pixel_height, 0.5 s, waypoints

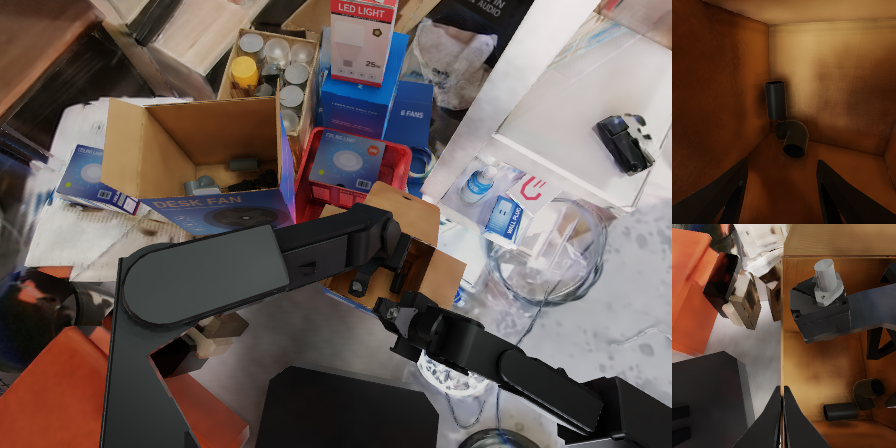R 74 668 28, -62 72 30, 42 -1 91, 2. L 99 721 134, 28 95 -17, -86 32 39, 49. Camera 976, 0 96 28, 100 0 0

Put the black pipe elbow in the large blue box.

R379313308499500500498 L389258189533492500501
